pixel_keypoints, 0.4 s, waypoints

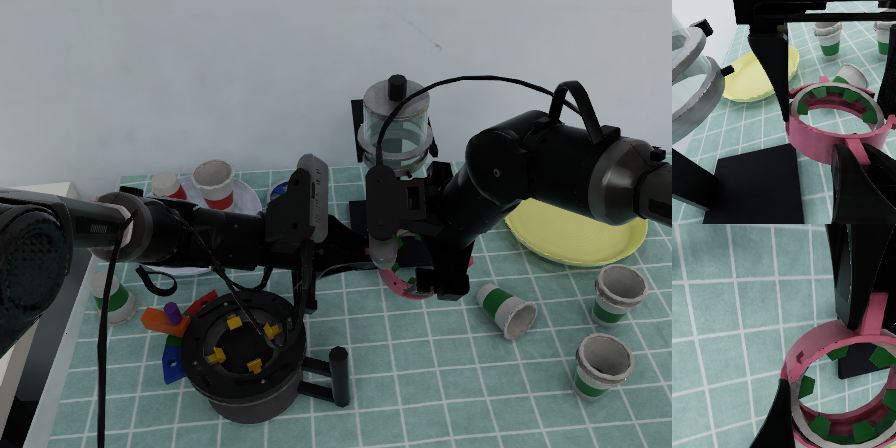R 92 34 629, -22 42 88, 0 -90 43, 76. L 35 34 629, 93 16 33, 0 90 -43, 10. Camera 586, -4 -68 -73

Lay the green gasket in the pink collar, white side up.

R627473501585616496578480506 L429523497534559502533535495
